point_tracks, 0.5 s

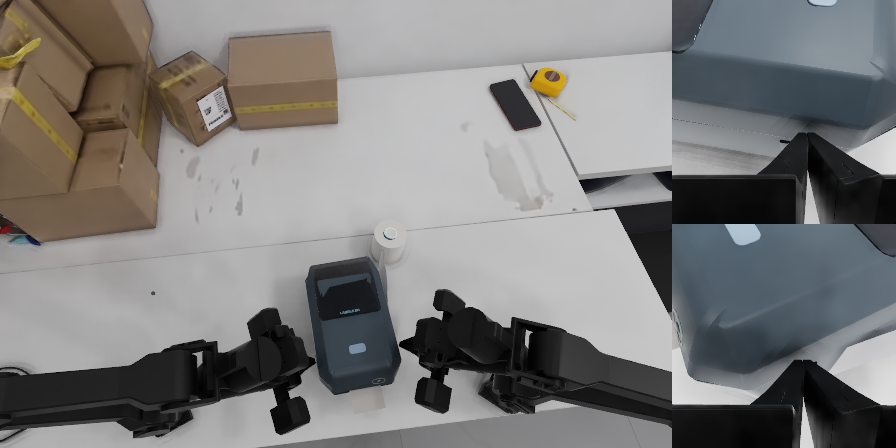R 123 212 724, -68 14 72, 29 -85 44, 0. L -47 239 714, 67 12 73, 34 83 -45, 0. Camera 851, -1 -48 -88
0: (468.8, 351.4, 0.638)
1: (405.0, 351.4, 0.719)
2: (407.4, 340.1, 0.728)
10: (251.5, 372.9, 0.626)
11: (310.4, 368.5, 0.710)
12: (306.8, 357.1, 0.719)

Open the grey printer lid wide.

0: (470.0, 347.0, 0.628)
1: (404.7, 348.5, 0.709)
2: (407.0, 337.1, 0.718)
10: (250.5, 368.9, 0.615)
11: (310.9, 365.0, 0.698)
12: (307.2, 353.5, 0.707)
